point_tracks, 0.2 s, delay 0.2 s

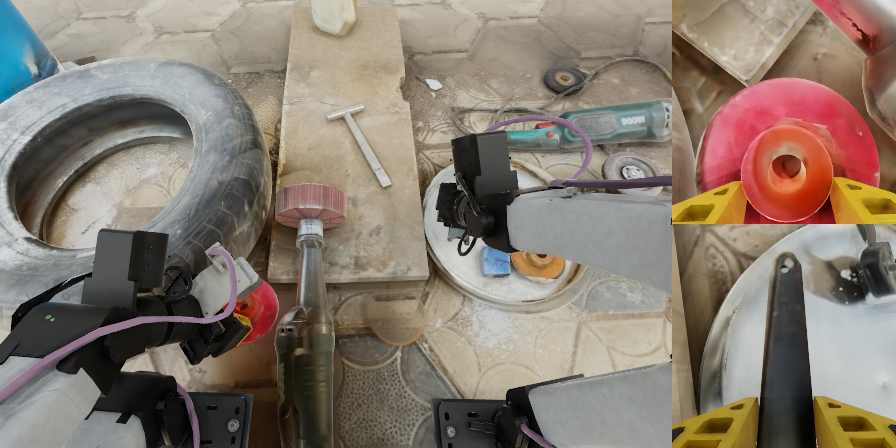R 217 -34 641, 17 -12 98, 98 15 -15, 28. L -151 126 545, 41 12 90, 64 67 -38, 43. Camera 625, -1 -48 -88
0: (476.2, 210.4, 0.523)
1: (447.9, 202.3, 0.644)
2: (476.5, 206.4, 0.637)
10: (165.0, 319.9, 0.437)
11: (244.5, 327.2, 0.533)
12: (221.5, 294.5, 0.557)

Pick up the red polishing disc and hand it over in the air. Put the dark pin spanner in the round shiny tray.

0: (475.4, 217.2, 0.563)
1: (457.2, 207.1, 0.683)
2: (481.5, 212.9, 0.673)
10: (164.8, 319.9, 0.437)
11: (243.6, 326.2, 0.534)
12: (222.1, 295.6, 0.557)
